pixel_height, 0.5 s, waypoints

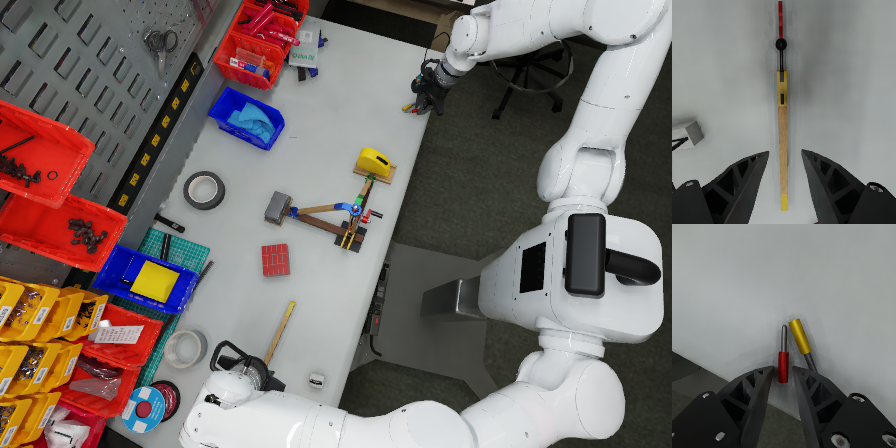R 252 953 626, -23 97 -2, -15 -2 99, 15. L -174 887 -91, 3 99 12, -91 -2 41, 28. Camera 966, 0 96 27, 100 0 0

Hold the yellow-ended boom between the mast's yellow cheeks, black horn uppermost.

R418109012499500501485 L261364079499500500499
